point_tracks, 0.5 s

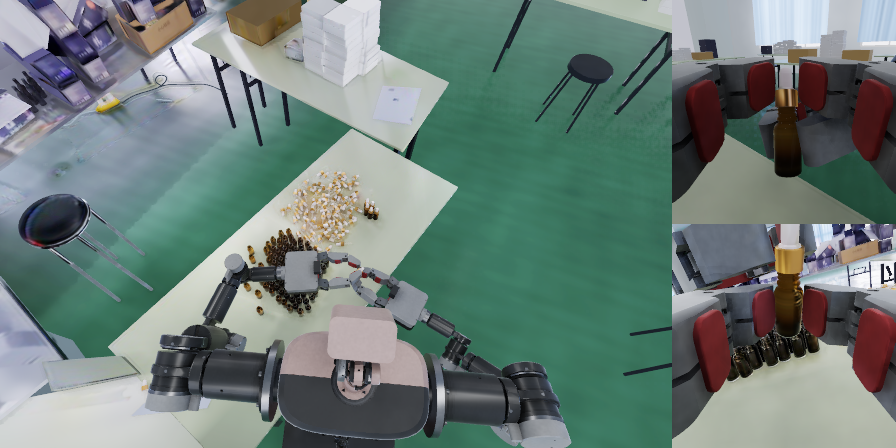R 68 185 1258, -84 -47 26, 51 -56 65, 23. L 86 158 1214, 100 -6 0, 5 88 -47, 16. Camera 1300, 1 -51 -86
0: (383.8, 292.0, 1.227)
1: (351.9, 278.8, 1.244)
2: (357.6, 271.0, 1.272)
10: (326.5, 270.9, 1.214)
11: (361.1, 273.9, 1.206)
12: (360.2, 264.1, 1.223)

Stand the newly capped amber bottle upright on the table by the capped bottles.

0: (384.1, 292.0, 1.229)
1: (352.3, 278.7, 1.246)
2: (357.9, 271.0, 1.274)
10: (325.2, 272.2, 1.221)
11: (359.6, 275.1, 1.213)
12: (358.7, 265.4, 1.230)
